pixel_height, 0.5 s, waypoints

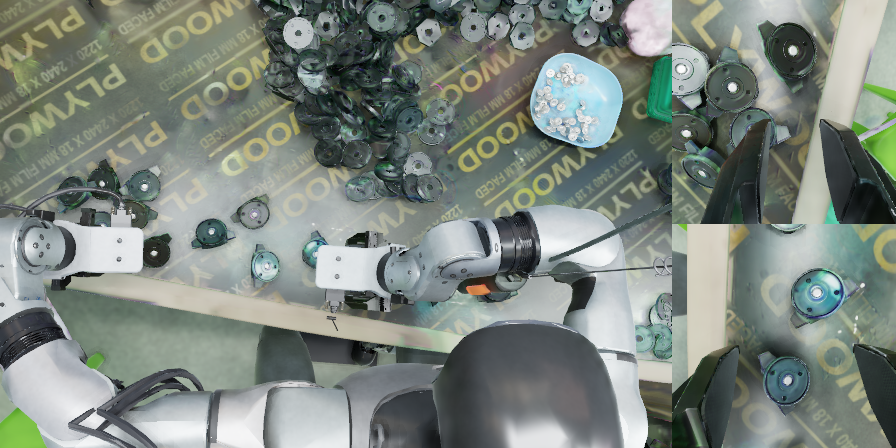R 148 791 5, -32 95 3, 10 1 99, 63. L -161 798 27, 32 95 -1, -2 0 -100, 28. Camera 874, 16 98 8, 99 -16 0

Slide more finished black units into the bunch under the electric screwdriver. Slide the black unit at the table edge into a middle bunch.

R348271065500500500464 L112253059500504501499
